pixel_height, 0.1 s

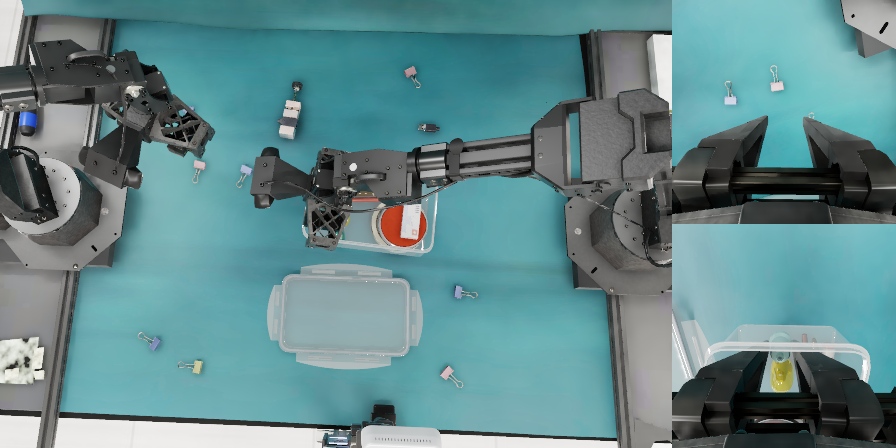R -32 932 253, -22 98 2, 12 1 99, 21. L -255 846 343, -1 100 0, -91 -1 42, 35. Camera 969, 0 97 24, 100 0 0

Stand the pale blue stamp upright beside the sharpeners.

R322213026500500497479 L173140124500500500499
